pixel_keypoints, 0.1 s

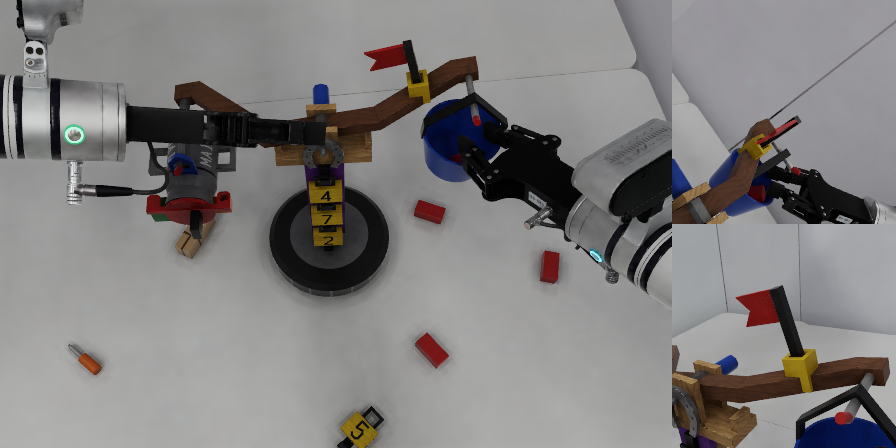R 146 -81 643, -52 -52 68, 84 -47 28, 26. L -30 -74 525, 93 0 36, 35 15 -92, 30. Camera 799, 0 -46 -89

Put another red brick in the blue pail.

R752467450637386457670358456 L312352500472365504456363496
